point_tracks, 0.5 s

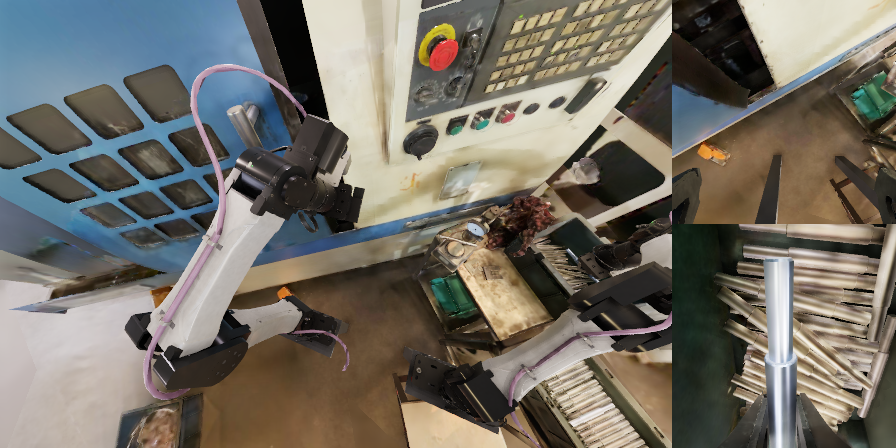R 752 130 657, 28 37 88, -90 42 10, 13. L -1 -50 495, 29 0 96, 93 22 -28, 90. Camera 894, -17 -43 -89
0: (620.1, 257.5, 0.551)
1: (590.9, 264.7, 0.655)
2: (579.7, 269.2, 0.659)
10: (315.7, 194.9, 0.380)
11: (359.0, 206.7, 0.479)
12: (314.0, 197.3, 0.510)

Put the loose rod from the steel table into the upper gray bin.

0: (596.4, 265.5, 0.613)
1: (569.6, 272.7, 0.719)
2: (563.5, 274.9, 0.721)
10: (315.6, 194.9, 0.380)
11: (358.9, 206.7, 0.479)
12: (313.9, 197.3, 0.510)
